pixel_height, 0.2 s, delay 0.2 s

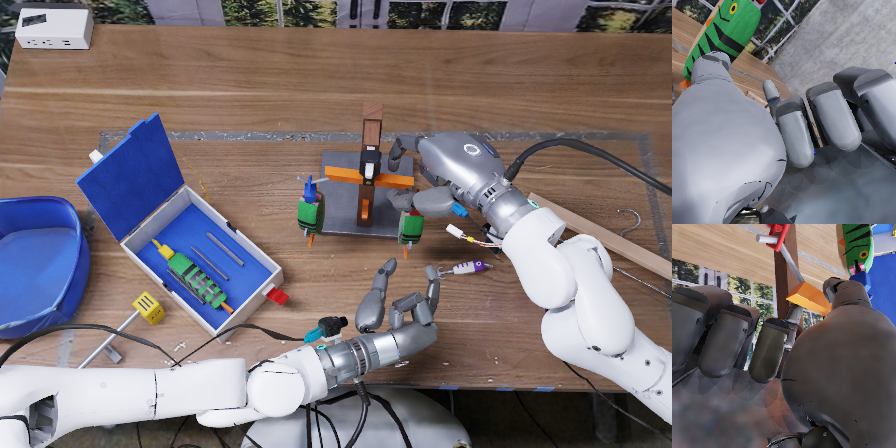R 81 890 457, -45 88 15, -7 14 -99, 28, tips -72 -142 226, -70 -179 227, -35 -148 128, -15 -150 123, 1 -156 118. L 112 1021 378, 19 -14 97, 98 -2 -20, 43, tips -61 144 222, -60 196 222, -27 155 120, -5 155 118, 13 161 109. Camera 1195, 0 92 40, 100 0 0

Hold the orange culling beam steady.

R394181304500500501472t505491497i504509497 L411267174500500500502t500500500i500500500r500500500
